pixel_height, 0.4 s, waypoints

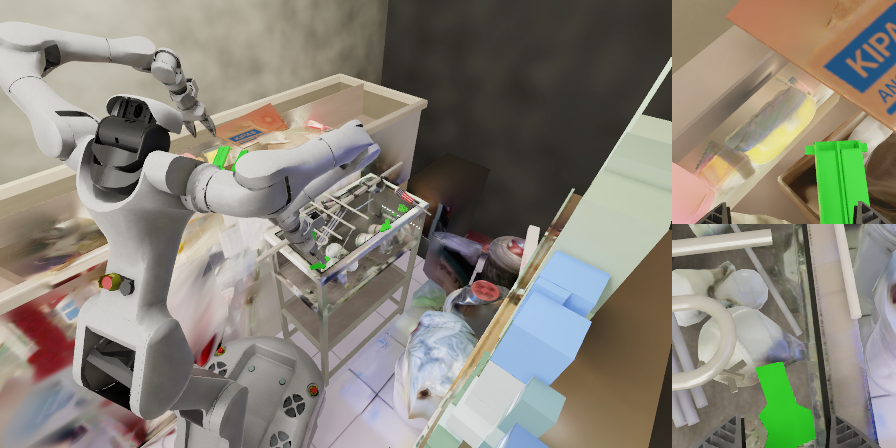R -60 926 871, 31 91 27, 64 1 -77, 46. L -523 611 1248, 0 90 44, 100 0 1, 69. Camera 978, 0 66 75, 100 0 0

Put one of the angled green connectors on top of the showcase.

R321261021500498500502 L205134366500500500502
